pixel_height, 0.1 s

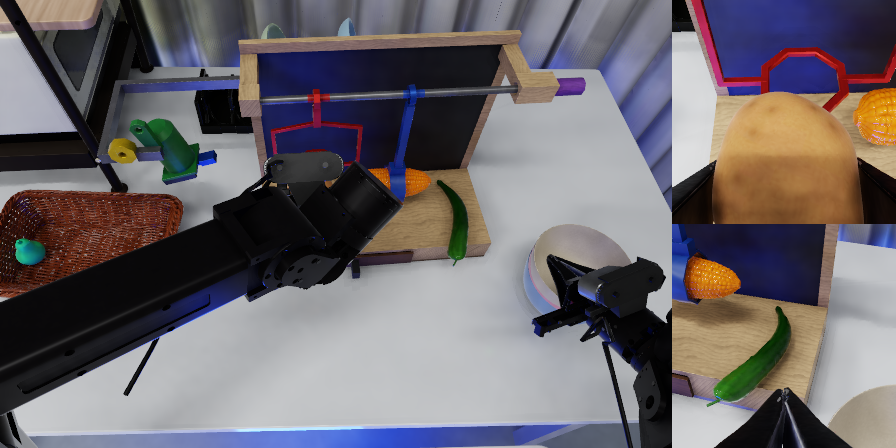R 295 516 282, -32 35 88, 94 0 34, 0. L -20 484 357, -7 60 80, 100 0 8, 61. Camera 699, 2 84 55, 100 -3 0

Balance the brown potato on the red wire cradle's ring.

R554264185501499500500 L316194219502499501490
